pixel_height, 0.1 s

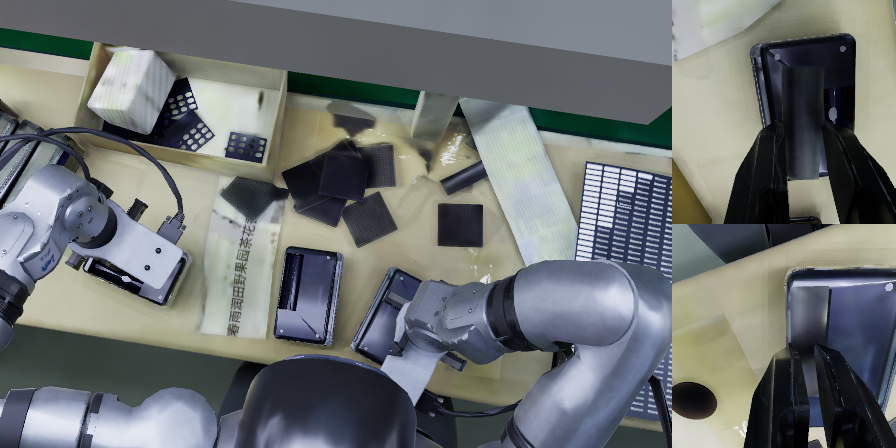R 88 891 30, -6 99 -8, -88 -1 47, 9. L -227 868 125, 15 98 -13, -50 -4 -87, 21. Camera 935, 0 98 18, 100 0 0

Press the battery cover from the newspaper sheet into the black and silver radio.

R413339044500500500501 L122262067500496500490
